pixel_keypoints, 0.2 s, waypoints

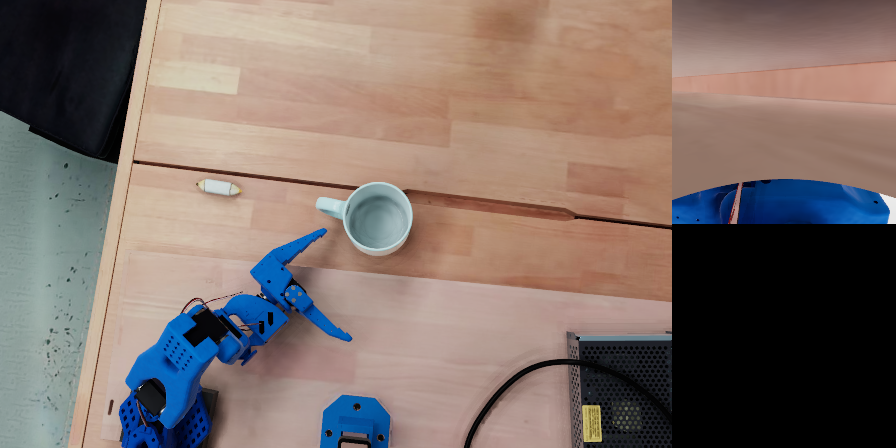R -10 27 801, 70 -69 18, -71 -69 13, 114. Camera 853, -8 -12 -99

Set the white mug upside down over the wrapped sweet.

R431615516545568501462447502
